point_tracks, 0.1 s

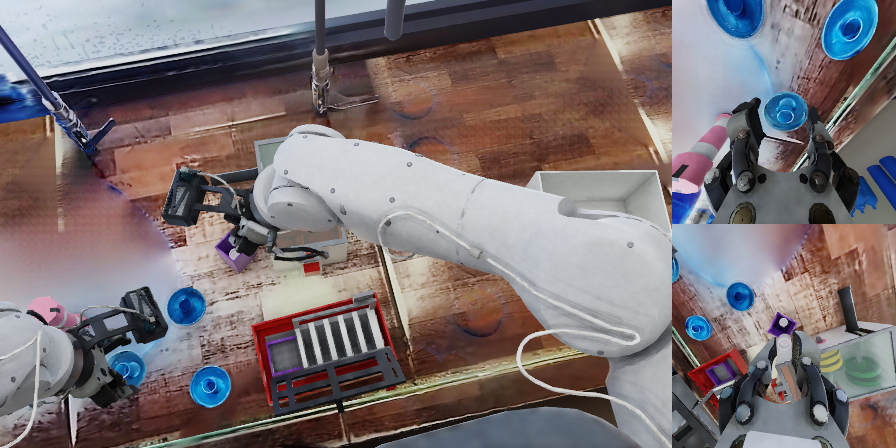R -141 12 846, -47 25 84, 18 -91 37, 20. L -303 208 830, 18 28 94, 53 78 -33, 58. Camera 898, 0 -38 -92
0: (269.7, 209.2, 0.745)
1: (234.9, 244.8, 0.839)
2: (241.6, 219.5, 0.854)
10: (71.0, 366.8, 0.716)
11: (133.7, 395.0, 0.817)
12: (111.3, 347.3, 0.843)

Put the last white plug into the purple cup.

0: (266.3, 212.0, 0.752)
1: (233.5, 240.7, 0.850)
2: (236.8, 228.1, 0.857)
10: (71.1, 366.6, 0.716)
11: (127.8, 382.2, 0.824)
12: (117.1, 359.5, 0.836)
